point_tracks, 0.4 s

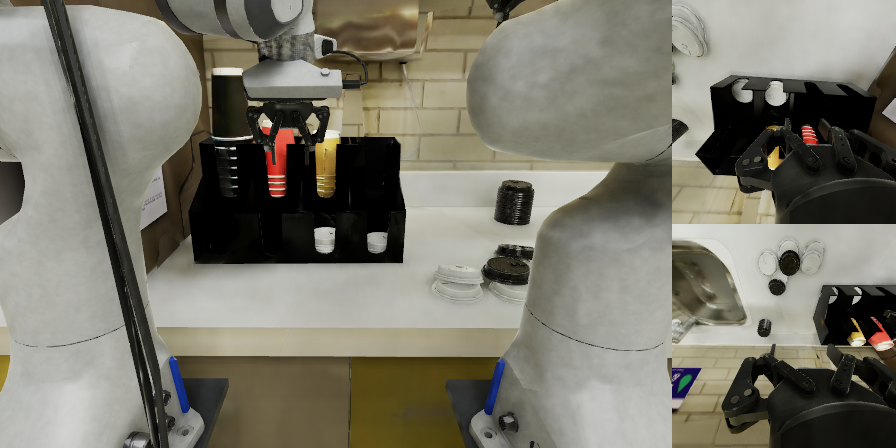R 288 -279 615, -1 65 76, -100 0 -1, 88. L -82 -118 742, -2 80 60, -100 2 -6, 55. Camera 340, 0 -94 -34
0: (561.9, -54.8, 0.524)
1: (563.2, 38.4, 0.616)
2: (492.0, 38.1, 0.615)
10: (287.4, 93.1, 0.670)
11: (269.8, 158.9, 0.740)
12: (311.3, 158.5, 0.744)

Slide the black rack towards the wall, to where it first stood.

10: (293.8, 113.3, 0.694)
11: (277.1, 178.0, 0.756)
12: (317.4, 177.8, 0.757)
